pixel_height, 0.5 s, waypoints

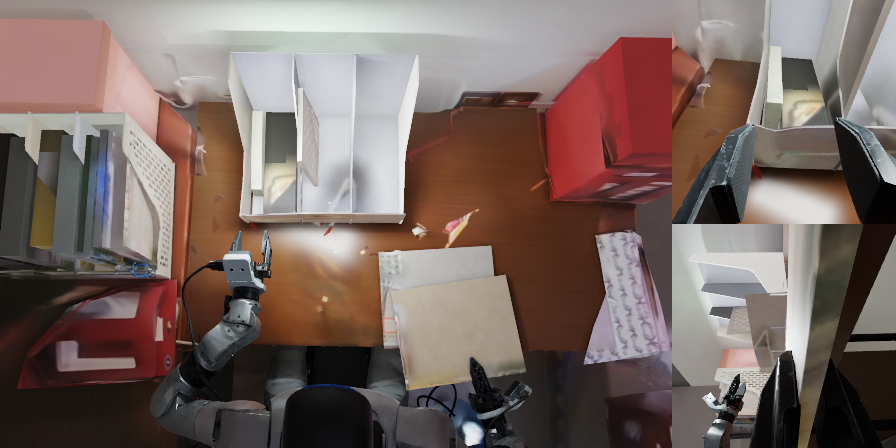R 286 1158 -73, -29 5 96, 1 100 -5, 7. L -161 1023 170, 4 25 97, 99 -11 -1, 45. Camera 1176, 0 98 19, 100 0 0

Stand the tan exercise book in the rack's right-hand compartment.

R476360040497499499493 L253236153500500500501
